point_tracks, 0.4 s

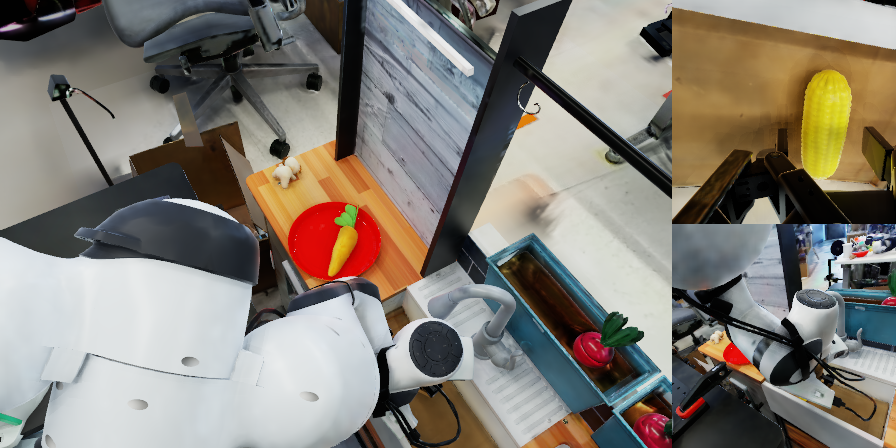R 121 256 953, 0 30 95, -67 -71 22, 58. Camera 972, 0 -56 -83
0: (410.3, 358.3, 0.839)
1: (415.7, 377.6, 0.945)
2: (386.8, 345.5, 0.962)

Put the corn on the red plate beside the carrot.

0: (410.6, 359.6, 0.848)
1: (409.8, 369.8, 0.958)
2: (395.9, 354.0, 0.967)
